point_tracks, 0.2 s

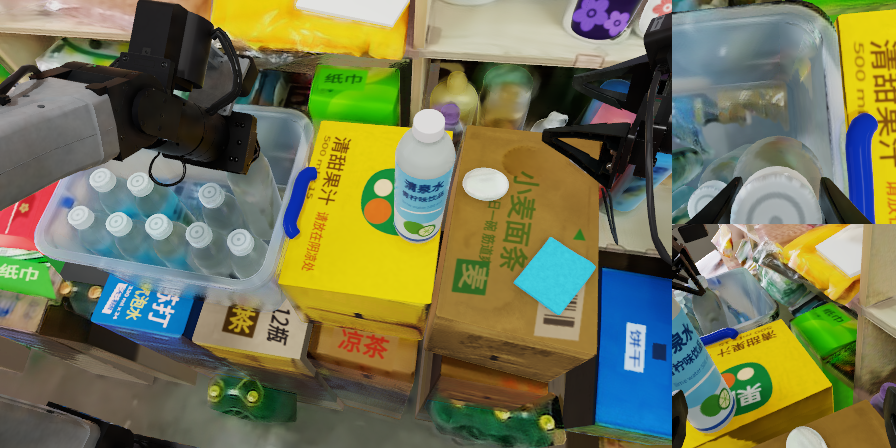R 254 -124 507, -81 -29 51, 54 -70 47, 98. L -125 -99 612, 22 -1 97, 96 20 -21, 38. Camera 590, -10 -45 -89
0: (707.6, 129.8, 0.447)
1: (554.4, 142.5, 0.480)
2: (588.3, 78.3, 0.535)
10: (190.9, 131.3, 0.495)
11: (259.8, 151.5, 0.606)
12: (219.1, 143.9, 0.618)

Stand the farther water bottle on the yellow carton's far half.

0: (684.7, 114.9, 0.461)
1: (540.3, 133.0, 0.483)
2: (565.6, 65.3, 0.540)
10: (174.5, 93.2, 0.450)
11: (239.2, 111.6, 0.564)
12: (224.1, 109.1, 0.569)
